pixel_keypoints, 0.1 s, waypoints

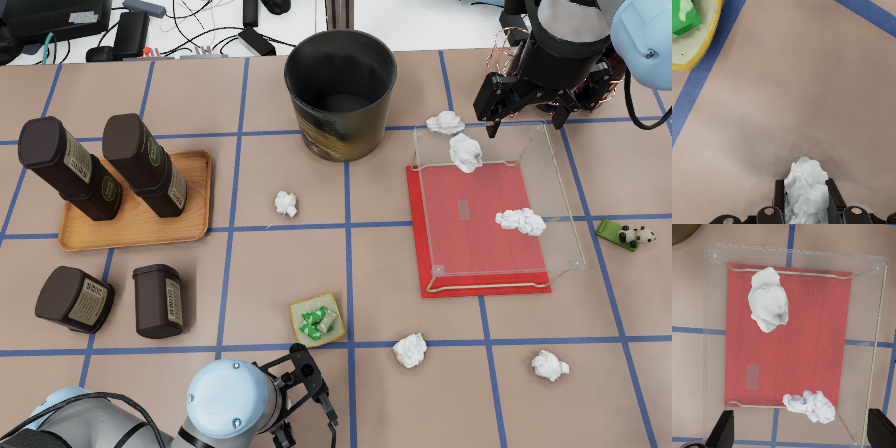R 258 -132 596, 8 43 90, 99 -12 -3, 88. L -100 307 721, 4 43 90, 51 77 -38, 29. Camera 804, -4 -42 -91

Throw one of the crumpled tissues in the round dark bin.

L424768471441781483436764468
